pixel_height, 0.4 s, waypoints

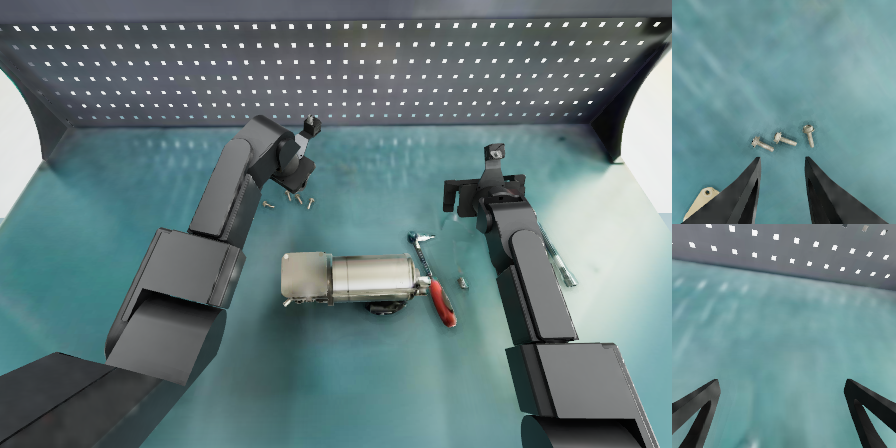R 289 503 395, 8 52 85, 99 -14 -1, 99. L -88 506 402, 11 96 26, 81 6 -58, 34. Base. Camera 578, 0 86 51, 100 0 0

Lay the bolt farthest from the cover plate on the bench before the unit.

R473183075500500500501 L309188049488509500499 B500500500
